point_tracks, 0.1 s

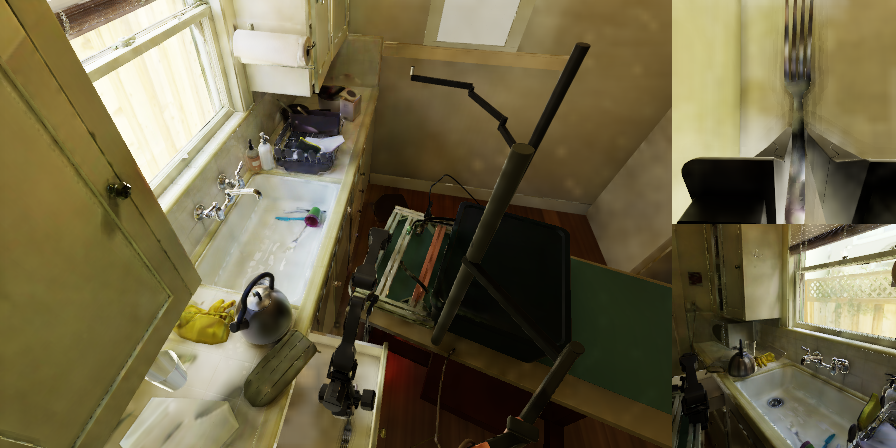R 48 631 1088, 18 89 43, -95 3 32, 9. Camera 1250, 0 -68 -73
0: (344.3, 386.3, 1.036)
1: (354.3, 410.7, 1.083)
2: (346.1, 409.4, 1.092)

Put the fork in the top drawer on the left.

0: (344.3, 387.0, 1.044)
1: (353.0, 411.1, 1.092)
2: (347.4, 410.2, 1.098)
